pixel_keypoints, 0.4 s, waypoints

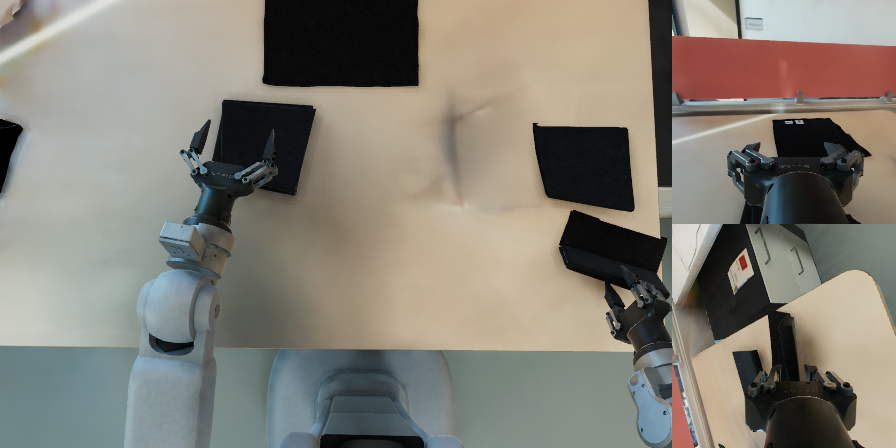R 485 94 752, 19 -53 82, -29 77 57, 38. L -149 -157 685, 18 -91 37, 98 17 -8, 102. Camera 826, -3 -12 -99

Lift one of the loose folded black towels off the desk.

R803651517787560517768592512
